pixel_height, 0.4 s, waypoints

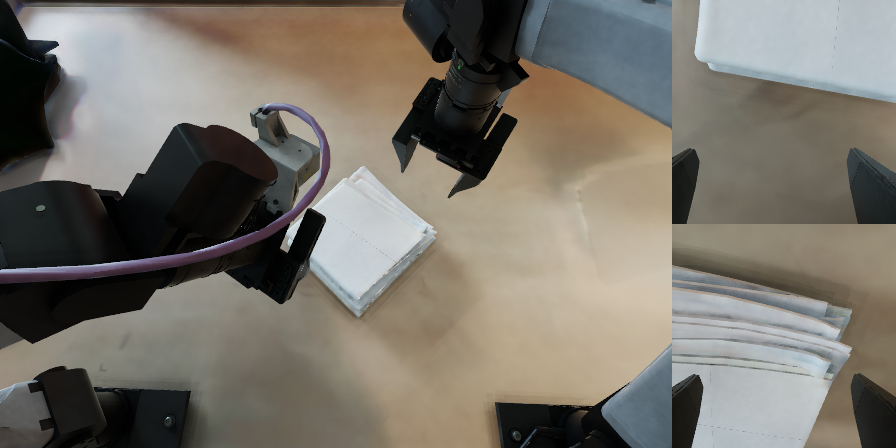R 121 422 270, 5 99 12, 83 3 -55, 70. L -79 414 153, 40 80 45, 82 -9 -57, 70. Camera 547, -2 91 42, 100 3 0

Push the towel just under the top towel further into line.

R424158129497521500501 L285263132511517501501
